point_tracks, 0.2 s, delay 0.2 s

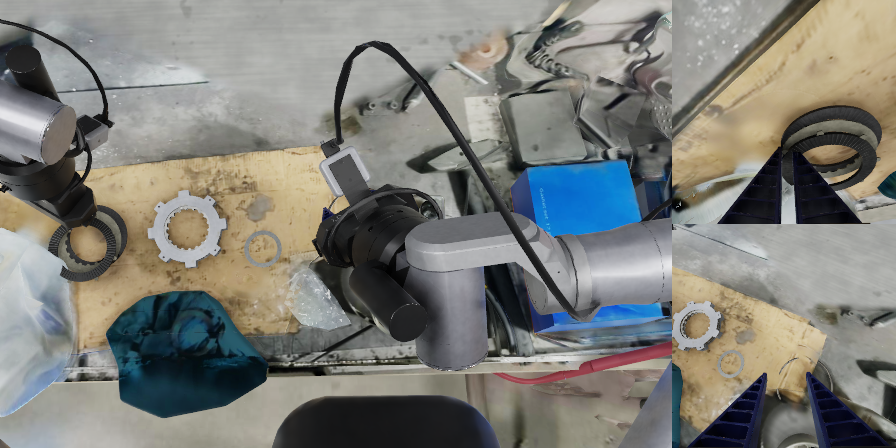R 8 -27 837, -36 -35 87, 85 -51 14, 41. L -381 -4 945, -11 36 93, 87 49 -9, 12. Camera 944, 0 -27 -96
0: (381.8, 238.0, 0.733)
1: (321.2, 215.4, 0.833)
2: (362.6, 190.6, 0.842)
10: (42.5, 186.7, 0.834)
11: (77.5, 226.8, 0.944)
12: (58.8, 215.7, 0.947)

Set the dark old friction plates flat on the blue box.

0: (381.6, 238.0, 0.733)
1: (320.9, 215.4, 0.833)
2: (362.7, 190.5, 0.841)
10: (55.0, 170.2, 0.796)
11: (88.2, 212.3, 0.906)
12: (74.8, 207.1, 0.907)
